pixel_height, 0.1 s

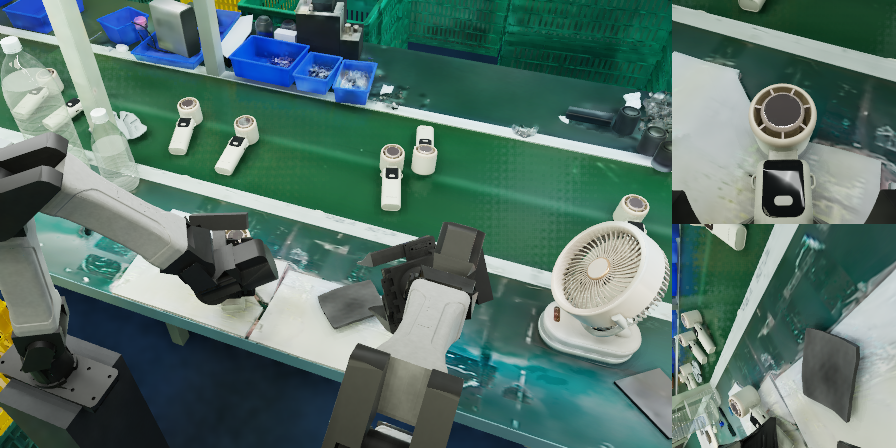R 52 689 542, -29 65 70, 24 76 -61, 74. L -187 795 634, -2 60 80, 100 -1 3, 39. Camera 811, 0 71 70, 100 0 0

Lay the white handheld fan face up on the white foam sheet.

L231283014502498503535
